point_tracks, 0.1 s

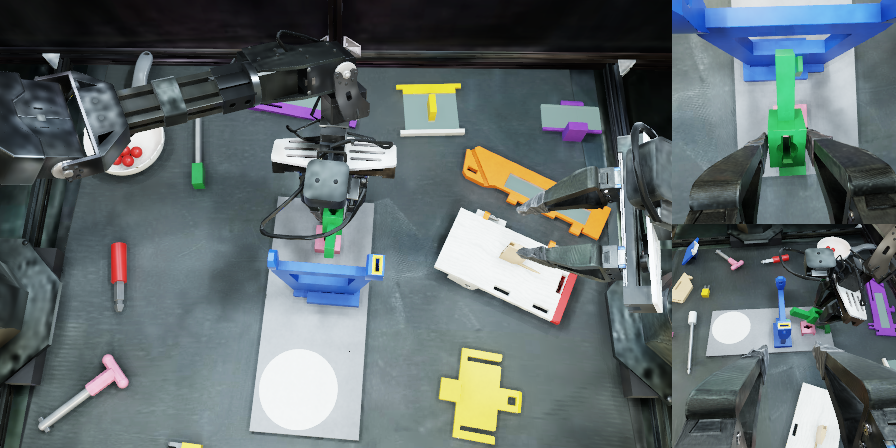R 181 7 591, -86 7 50, 11 -94 32, 34. L -3 -13 844, -3 76 65, -100 -6 3, 26. Camera 868, -1 -35 -94
0: (675.0, 222.8, 0.531)
1: (529.2, 259.4, 0.582)
2: (530.1, 204.6, 0.600)
10: (336.3, 137.8, 0.766)
11: (316.5, 213.1, 0.845)
12: (350.9, 215.1, 0.844)

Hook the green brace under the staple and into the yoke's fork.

0: (673.2, 223.9, 0.534)
1: (528.2, 260.3, 0.585)
2: (529.2, 205.5, 0.603)
10: (334.5, 139.7, 0.766)
11: (323.3, 215.6, 0.843)
12: (338.3, 216.7, 0.843)
